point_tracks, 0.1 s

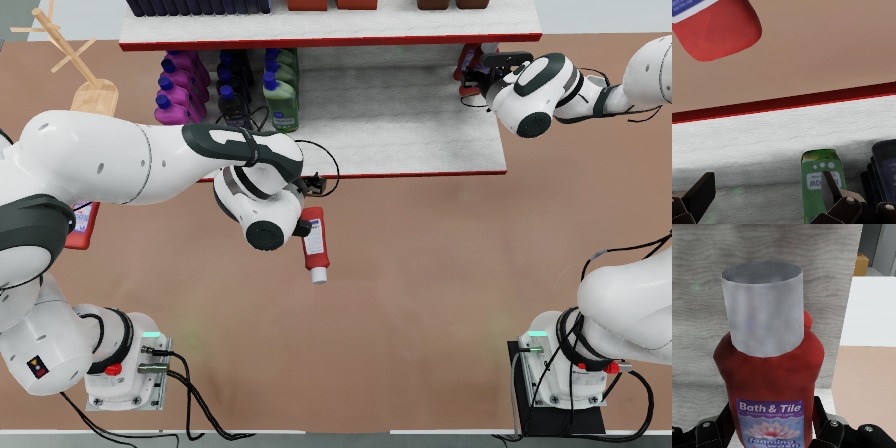R 406 -440 1140, -6 -65 76, 100 -7 2, 65. L -95 -133 1040, 8 -44 89, -99 -14 3, 88. Camera 1044, 0 -36 -93
0: (494.2, 85.6, 1.048)
1: (464.2, 70.3, 1.139)
2: (493.7, 68.4, 1.140)
10: (290.9, 189.5, 0.933)
11: (278.9, 170.0, 1.041)
12: (320.1, 175.6, 1.039)

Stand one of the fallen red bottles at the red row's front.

0: (494.1, 85.6, 1.049)
1: (471.1, 69.8, 1.139)
2: (486.8, 68.8, 1.140)
10: (292.9, 206.3, 0.913)
11: (278.8, 188.5, 1.024)
12: (320.9, 194.1, 1.024)
